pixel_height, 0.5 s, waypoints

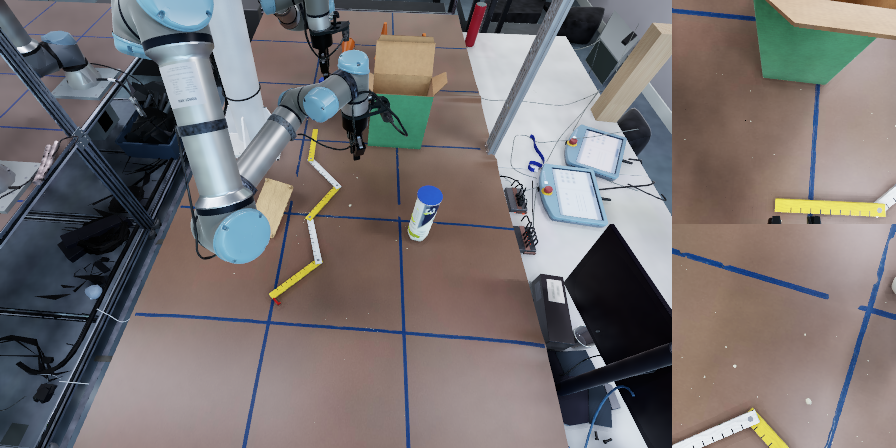R 60 761 804, 5 100 3, 24 1 -97, 30. L -36 736 1191, 11 99 -6, 0 -6 -100, 24. Camera 995, 0 82 57, 100 0 0

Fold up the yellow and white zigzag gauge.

R321200198502478495506 L320095182494424513509
